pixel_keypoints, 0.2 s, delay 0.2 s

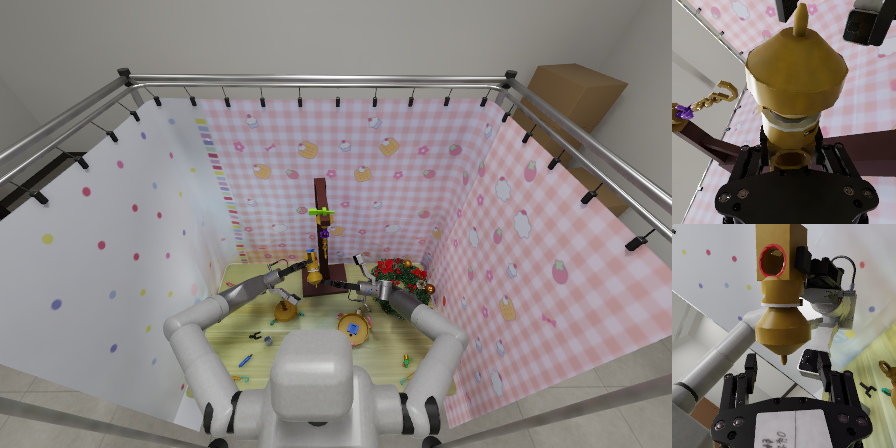R -37 230 1049, -94 -20 -27, -30 14 94, 56. L -100 146 1043, 89 -42 -19, 24 8 97, 36. Camera 1173, 1 -69 -72

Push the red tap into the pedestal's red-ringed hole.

R514598499486606515484601491 L448574502476558500472558511
